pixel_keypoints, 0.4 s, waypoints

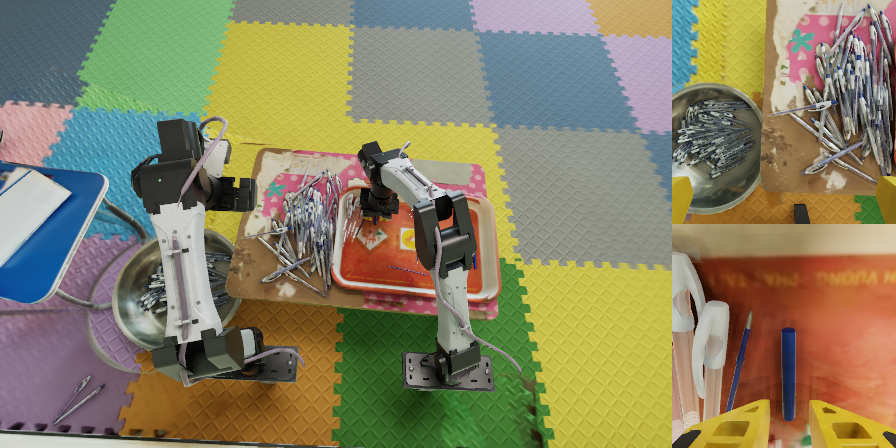R 112 -21 1092, -1 47 88, 99 11 -5, 19. L -227 -60 782, 3 -2 100, 100 5 -3, 94. Camera 984, 1 -46 -89

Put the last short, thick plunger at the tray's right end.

R543460522536496518543496518 L365449500415457500359453500
